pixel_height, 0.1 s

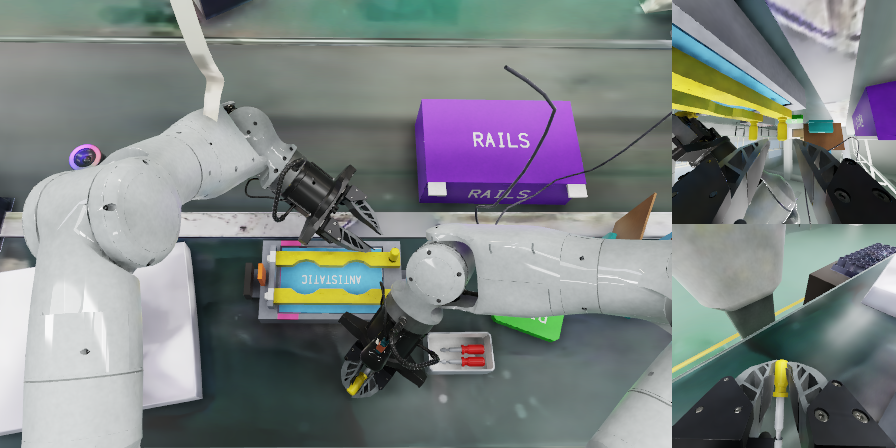R 35 825 72, -46 69 -56, -77 1 64, 15. L 62 768 295, 78 44 -45, 51 -1 86, 28. Camera 859, 1 92 38, 100 -1 0

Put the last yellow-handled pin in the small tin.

R379374070501527500485 L372238090500500500501
